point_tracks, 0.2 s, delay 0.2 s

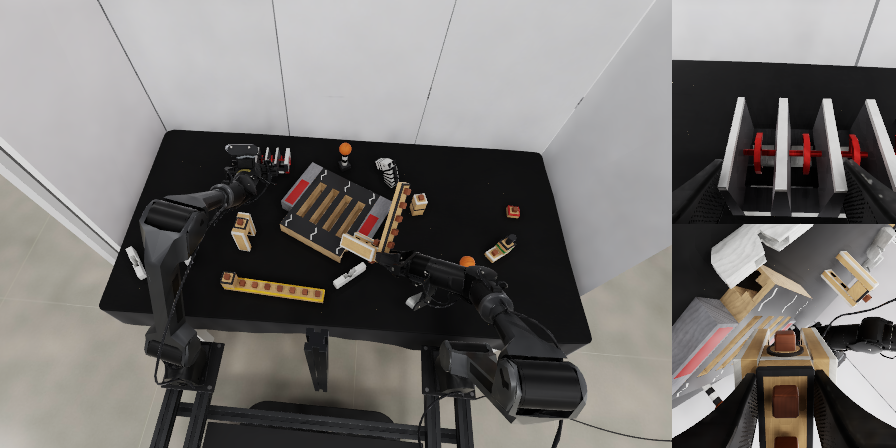R 116 77 871, -76 -20 62, -64 5 -77, 31. L -234 -178 1103, 0 -46 89, 100 1 0, 63. Camera 922, 2 -50 -87
0: (433.8, 272.2, 0.797)
1: (391.8, 256.1, 0.890)
2: (380.0, 258.8, 0.851)
10: (247.5, 177.5, 0.997)
11: (270.4, 163.4, 1.104)
12: (242.0, 163.0, 1.103)

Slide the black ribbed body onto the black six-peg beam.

0: (433.8, 272.2, 0.797)
1: (388.3, 257.0, 0.879)
2: (383.7, 258.0, 0.863)
10: (246.7, 172.8, 0.984)
11: (262.6, 156.8, 1.088)
12: (247.9, 156.6, 1.088)
